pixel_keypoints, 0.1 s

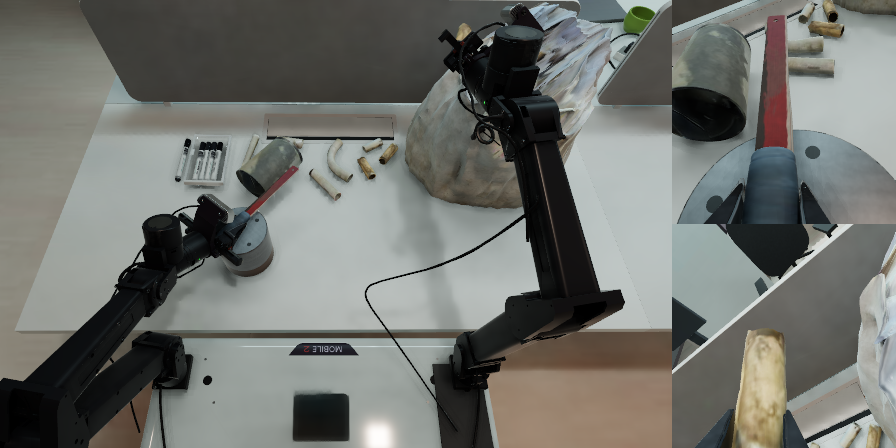R 219 -298 694, -9 -69 72, 75 43 50, 23. L -214 -1 863, 54 -42 73, 79 56 -27, 26. Camera 879, 1 -51 -86

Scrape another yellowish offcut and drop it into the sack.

R675262507654219520664225494 L358543504407511508401503501
